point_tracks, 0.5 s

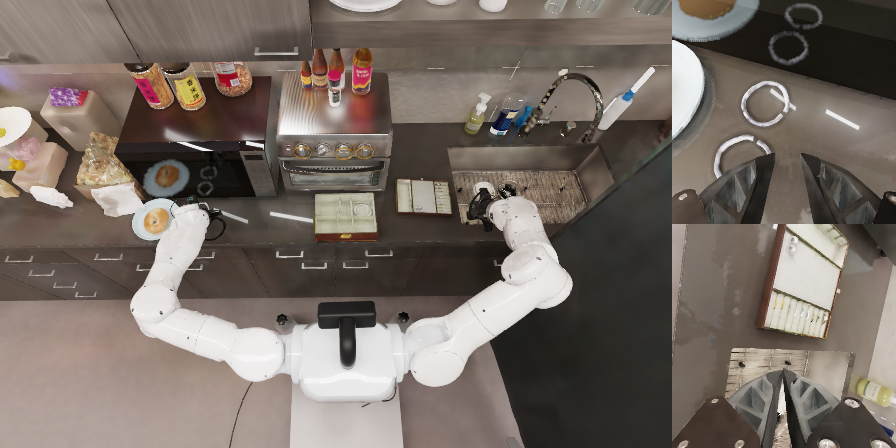R 485 -58 1291, -12 -13 98, -18 -97 -15, 0. L -490 -24 1366, -16 -8 98, 95 -29 13, 20. Camera 1253, -1 -47 -88
0: (489.7, 211.0, 1.173)
1: (471.9, 210.5, 1.293)
2: (471.2, 205.0, 1.290)
10: (199.9, 219.6, 1.248)
11: (211.9, 216.1, 1.369)
12: (201.4, 219.1, 1.363)

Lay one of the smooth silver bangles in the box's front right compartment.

0: (489.6, 210.9, 1.173)
1: (471.8, 210.4, 1.292)
2: (471.1, 205.0, 1.289)
10: (187.6, 220.4, 1.257)
11: (199.0, 216.6, 1.378)
12: (188.4, 220.4, 1.371)
